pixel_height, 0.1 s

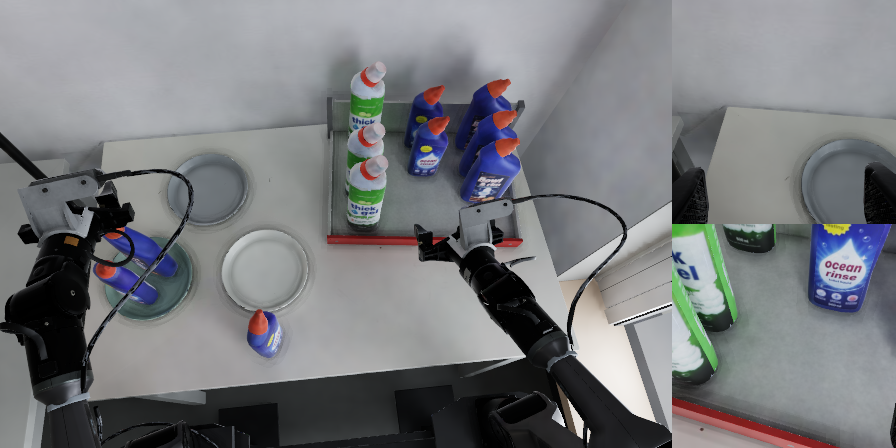R 193 789 327, -25 62 75, 96 7 26, 93. L -365 628 310, -21 47 86, 97 0 23, 65. Camera 974, 0 92 39, 100 0 0

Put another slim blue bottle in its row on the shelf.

R425238179507483503501 L088196346500500500501
